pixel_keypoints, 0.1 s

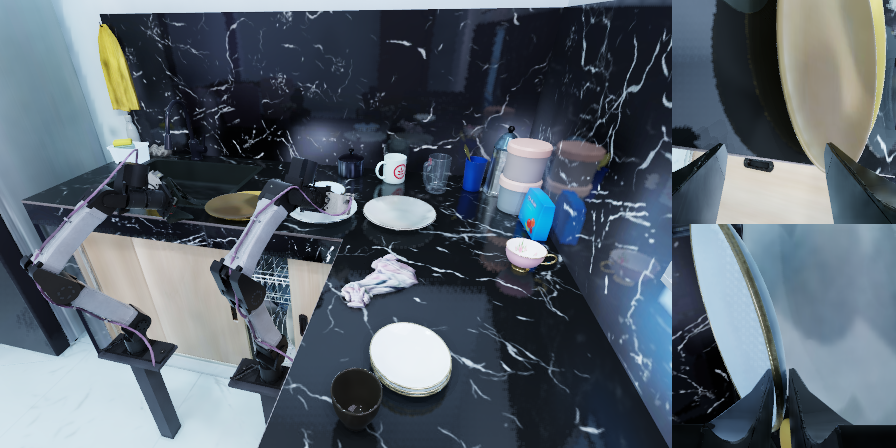R -57 -75 1090, 43 1 90, -13 99 5, 7. L -459 -47 1112, 54 -1 84, 58 -72 -38, 52. Camera 549, 0 -87 -49

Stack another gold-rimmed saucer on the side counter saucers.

R462459498482459499481468498 L322475502364463501353491504
